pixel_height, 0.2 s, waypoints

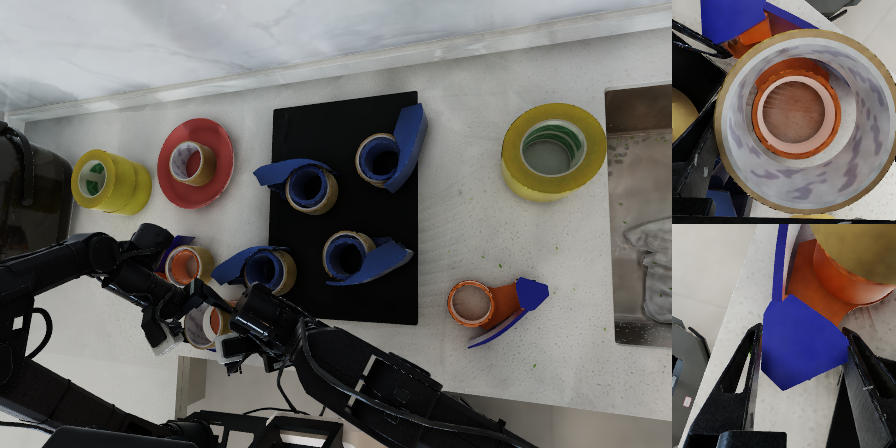R -397 673 -129, -75 64 -18, -23 0 97, 46. L -484 634 -103, 34 80 -50, -81 -2 -59, 90. Camera 719, -34 93 11, 94 34 0

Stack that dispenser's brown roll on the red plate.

R261337046500500500454 L195309123499485498460
